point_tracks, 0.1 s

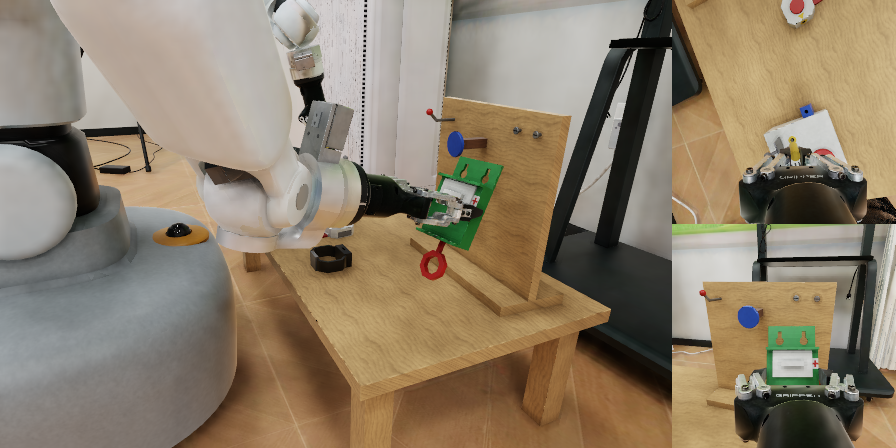R 160 -27 578, 82 3 57, 54 30 -79, 70. L -18 -166 1058, 23 88 42, -97 25 2, 13. Camera 559, 0 -93 -36
0: (389.0, 197.7, 0.509)
1: (432.5, 195.2, 0.613)
2: (484.1, 213.2, 0.543)
10: (316.0, 106.6, 1.008)
11: (321.7, 157.4, 1.058)
12: (335.0, 153.9, 1.057)

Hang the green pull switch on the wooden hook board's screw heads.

0: (400.5, 211.0, 0.526)
1: (454.9, 193.3, 0.611)
2: (496.1, 208.5, 0.549)
10: (316.0, 106.6, 1.008)
11: (324.4, 156.6, 1.058)
12: (332.4, 154.6, 1.058)
